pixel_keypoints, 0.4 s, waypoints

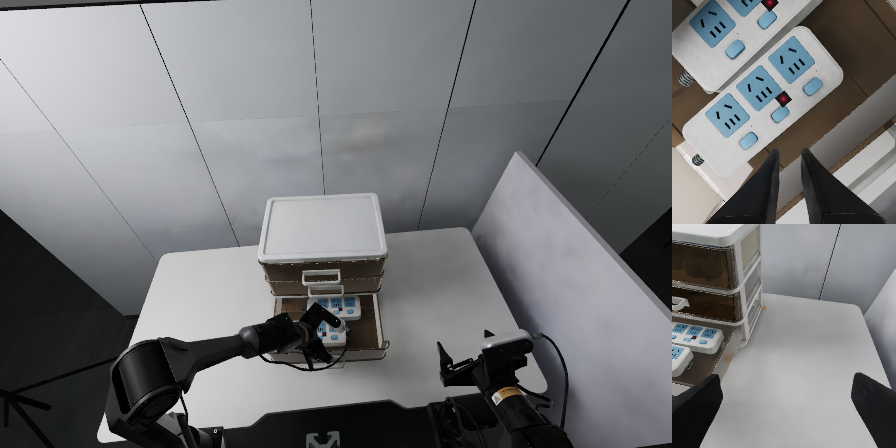R 271 250 646, -12 -34 93, 97 -22 4, 100. L -61 325 835, 22 44 87, 79 44 -42, 16. Camera 920, -3 -67 -74

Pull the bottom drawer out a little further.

R662747500600686500654666500 L464685473482694479475684475
